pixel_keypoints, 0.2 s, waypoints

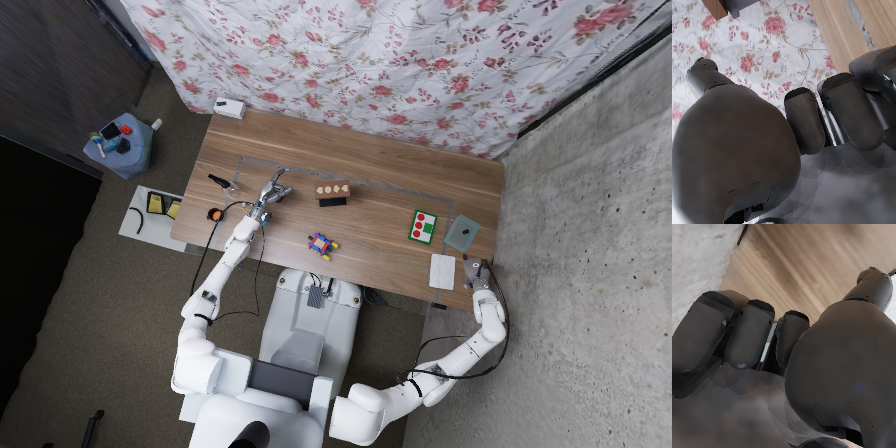R 560 195 1227, 29 25 92, -21 96 -19, 78, tips -36 -126 236, -35 -218 234, 0 -139 141, 17 -145 132, 34 -150 121. L -189 -174 1208, 98 -21 -6, -14 -81 57, 97, tips -55 117 234, -58 232 229, -8 139 139, 10 147 132, 30 150 125. Camera 1305, 0 -20 -98

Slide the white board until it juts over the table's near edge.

R633564508630550509627588506t500499500
